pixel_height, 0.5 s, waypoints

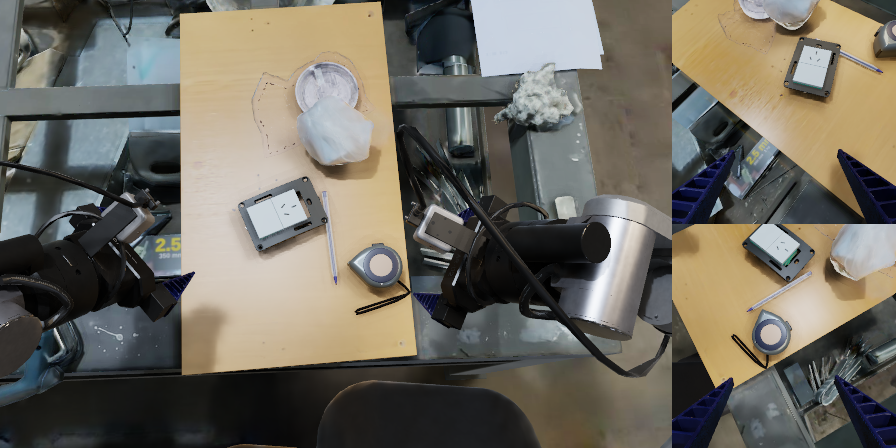R 129 813 179, -48 85 22, 42 0 91, 103. L -228 818 198, 45 77 45, 67 4 -74, 103. Camera 928, 0 96 27, 100 0 0

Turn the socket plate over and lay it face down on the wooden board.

R435259115500500500501 L255212082484535516500
